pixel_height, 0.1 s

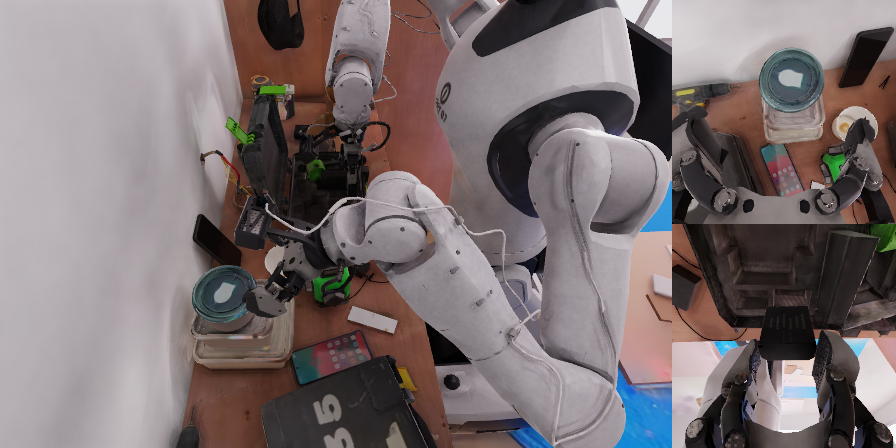R 39 639 722, 1 100 0, -5 0 100, 54. L -118 510 338, -80 60 5, 9 3 100, 120. Camera 790, 0 76 66, 100 0 0

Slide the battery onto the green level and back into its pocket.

R349173166499484501490 L261274281500500500500
